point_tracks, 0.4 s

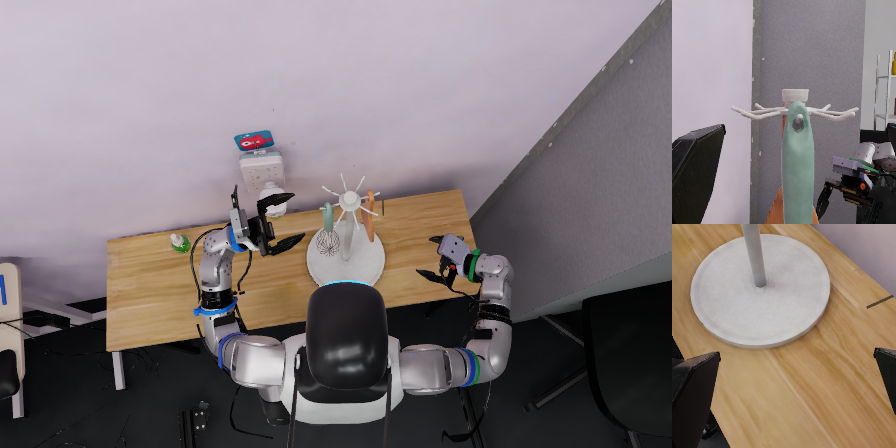R 214 74 1117, -76 -13 64, 42 -85 31, 80. L -79 -15 903, 89 -36 -29, 26 91 -33, 79. Camera 1249, 0 -34 -94
0: (475.3, 265.4, 1.040)
1: (419.4, 274.5, 1.101)
2: (434.7, 237.4, 1.133)
10: (241.8, 238.1, 0.937)
11: (300.4, 239.9, 0.886)
12: (288.4, 192.8, 0.919)

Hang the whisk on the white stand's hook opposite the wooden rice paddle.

done
